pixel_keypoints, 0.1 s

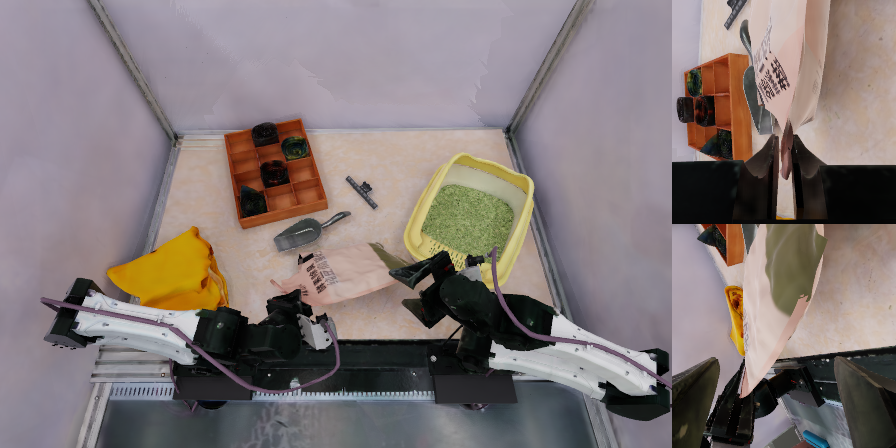R 148 136 812, -46 -29 84, 38 78 49, 89. L -81 162 833, 56 -35 75, 18 93 30, 6. Camera 970, -3 -50 -87

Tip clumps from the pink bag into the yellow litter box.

R606633500560566500574618500 L424642480467606473465595478
